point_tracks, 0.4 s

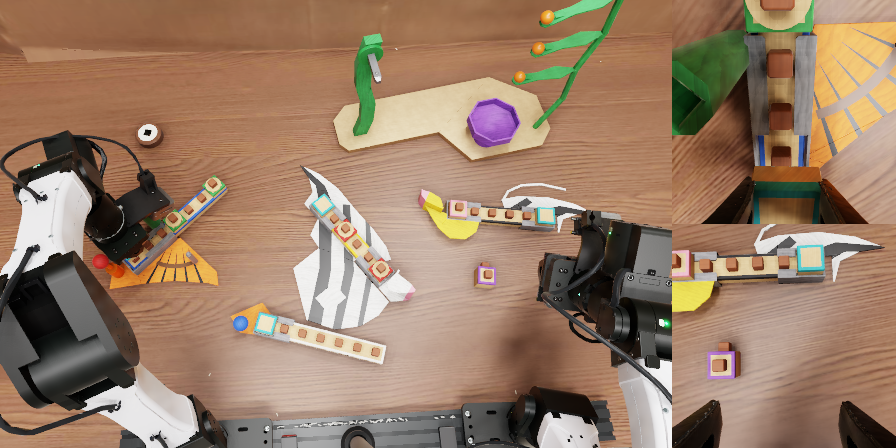R 333 69 732, 7 -16 99, 99 12 -5, 57. L -350 36 852, -3 37 93, 72 65 -24, 30. Camera 888, 0 -34 -94
0: (600.7, 295.3, 0.613)
1: (536.6, 267.7, 0.733)
2: (590.2, 274.3, 0.730)
10: (102.0, 218.2, 0.740)
11: (140.1, 254.7, 0.846)
12: (121.8, 235.2, 0.858)

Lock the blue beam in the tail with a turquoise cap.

0: (600.7, 295.4, 0.614)
1: (536.7, 267.8, 0.734)
2: (590.0, 274.4, 0.730)
10: (101.8, 220.8, 0.745)
11: (134.5, 251.3, 0.854)
12: (127.3, 243.7, 0.859)
